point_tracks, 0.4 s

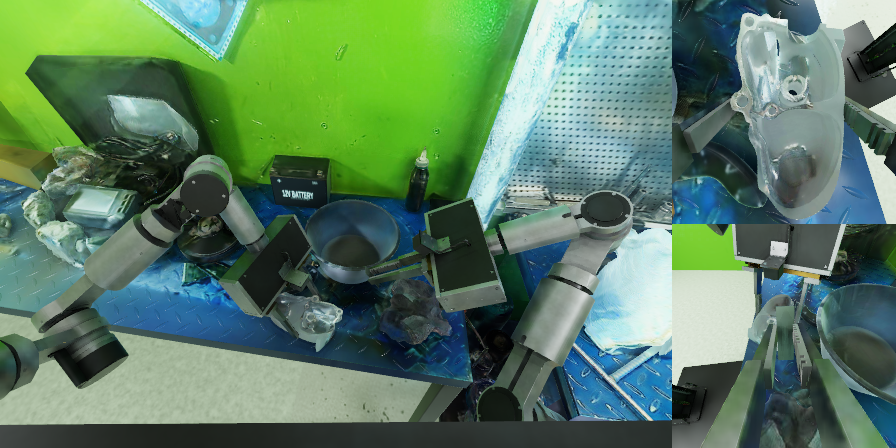R 67 82 523, -84 32 43, 9 -71 70, 13. L -58 168 603, 39 77 51, -45 63 -63, 80. Base. Head 0 46. Camera 583, 0 -70 -71
0: (450.5, 254.2, 0.471)
1: (377.2, 282.8, 0.512)
2: (377.2, 266.3, 0.535)
10: (274.8, 268.2, 0.542)
11: (291.3, 335.6, 0.571)
12: (318.2, 292.5, 0.634)
base: (0.000, 0.000, 0.000)
head: (0.000, 0.798)

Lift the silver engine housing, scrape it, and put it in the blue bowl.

0: (448.6, 251.0, 0.471)
1: (375.5, 276.4, 0.517)
2: (375.7, 266.5, 0.531)
10: (273.7, 266.6, 0.538)
11: (295.6, 325.2, 0.580)
12: (311.9, 299.6, 0.618)
head: (0.000, 0.797)
